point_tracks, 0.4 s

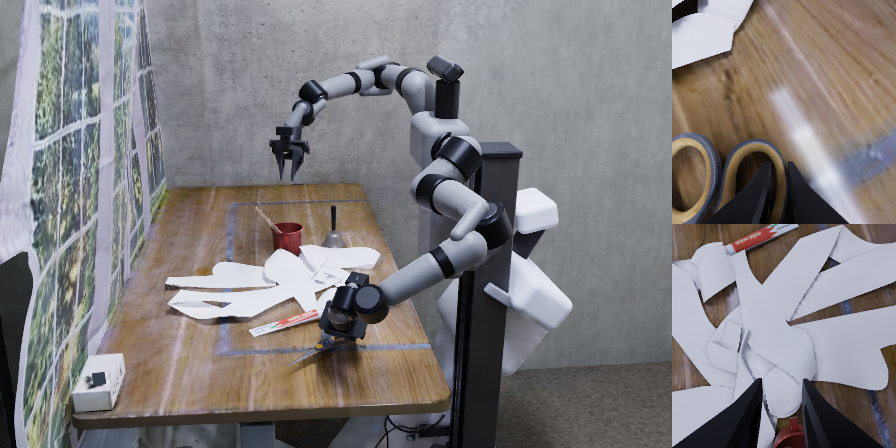R -130 -127 1901, -7 95 -31, -99 -4 10, 25. L 39 244 1592, 23 49 84, 92 18 -36, 10. Camera 803, 0 -94 -34
0: (291.1, 135.1, 1.939)
1: (295.4, 176.4, 1.899)
2: (278.7, 175.8, 1.904)
10: (341.2, 312.9, 1.492)
11: (359.6, 335.4, 1.587)
12: (347.1, 332.3, 1.598)

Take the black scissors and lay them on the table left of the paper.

0: (291.1, 135.0, 1.939)
1: (295.5, 176.3, 1.899)
2: (278.5, 175.7, 1.904)
10: (341.2, 313.8, 1.492)
11: (357.2, 335.8, 1.589)
12: (348.9, 333.7, 1.596)
